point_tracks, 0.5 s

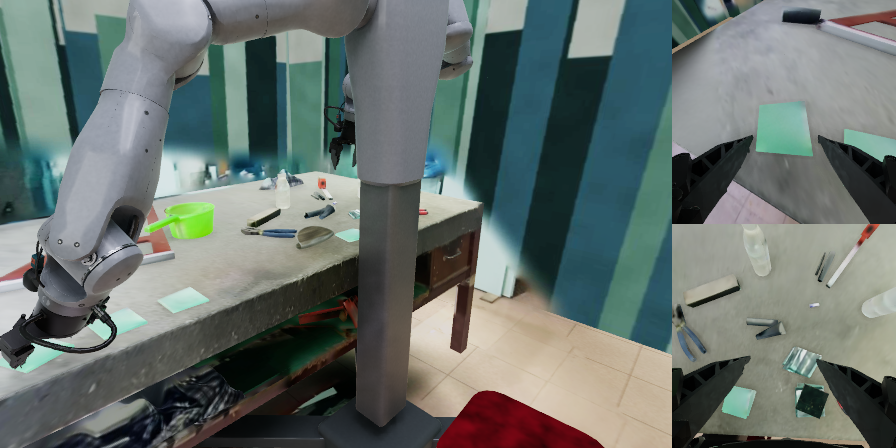R 29 -193 1256, -18 86 47, 71 -22 67, 81. L -447 196 592, -60 66 45, 35 -30 89, 81. Camera 384, 0 -95 -31
0: (352.2, 129.6, 1.199)
1: (333.8, 167.2, 1.222)
2: (355.2, 163.6, 1.290)
10: (69.7, 307.1, 0.538)
11: (78.8, 332.6, 0.638)
12: (11.7, 371.4, 0.547)

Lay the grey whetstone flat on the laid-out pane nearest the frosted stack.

0: (352.2, 129.6, 1.199)
1: (333.7, 167.2, 1.222)
2: (355.4, 163.6, 1.291)
10: (91.0, 264.6, 0.560)
11: (93.5, 301.5, 0.650)
12: (41.7, 324.7, 0.577)
